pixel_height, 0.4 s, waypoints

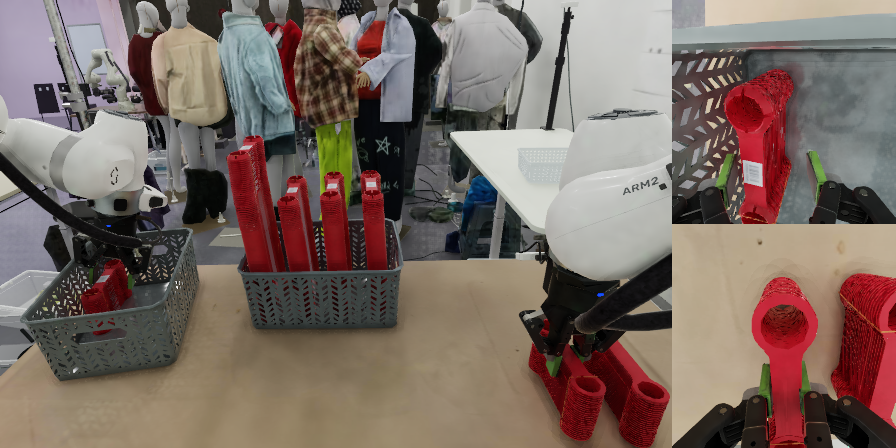R 296 435 429, 1 100 0, 100 0 -5, 18. L -480 432 697, -30 95 -5, 94 31 12, 61. Camera 507, -2 42 91, 100 5 0

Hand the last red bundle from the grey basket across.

R563365070500500500482 L114286065500500500499
